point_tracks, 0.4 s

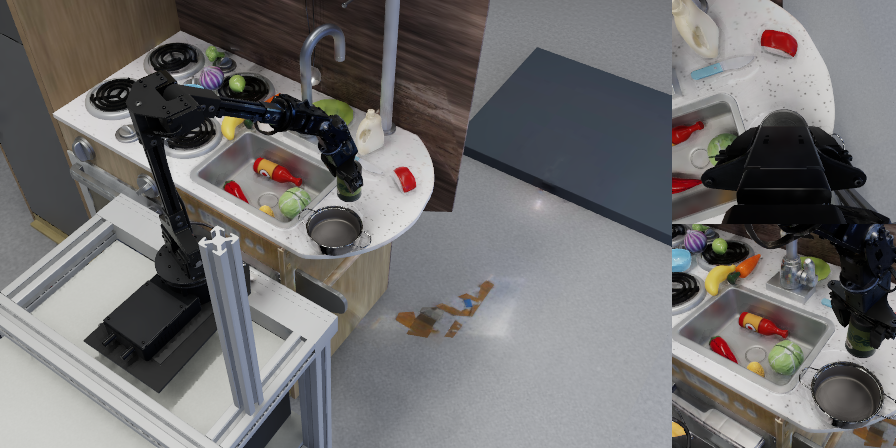R 16 -82 1229, 28 48 83, 58 60 -54, 43. Camera 963, 0 -67 -74
0: (325.2, 136.0, 1.129)
1: (334.8, 166.1, 1.246)
2: (356.5, 187.0, 1.212)

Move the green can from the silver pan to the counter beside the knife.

0: (334.3, 122.0, 1.169)
1: (347.8, 158.4, 1.276)
2: (355.3, 164.1, 1.266)
